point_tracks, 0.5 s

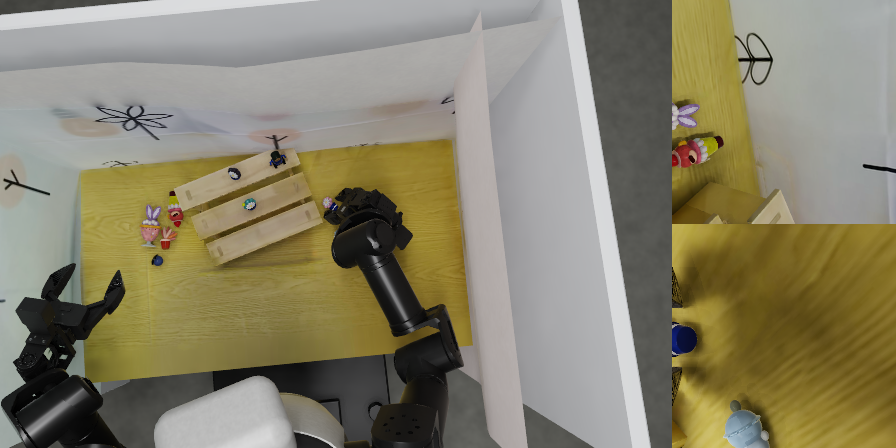R -7 -47 1350, -40 -7 91, -57 80 -19, 37. L -502 86 1114, 13 -73 67, 99 14 -4, 92. Camera 1349, -1 -12 -99
0: (353.4, 207.5, 1.240)
1: (339.5, 196.7, 1.355)
2: (326.7, 214.4, 1.344)
10: (72.3, 312.7, 1.034)
11: (124.5, 268.6, 1.112)
12: (72.9, 261.1, 1.117)

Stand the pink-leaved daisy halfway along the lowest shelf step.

0: (353.8, 206.7, 1.239)
1: (335.0, 202.3, 1.350)
2: (330.7, 208.6, 1.346)
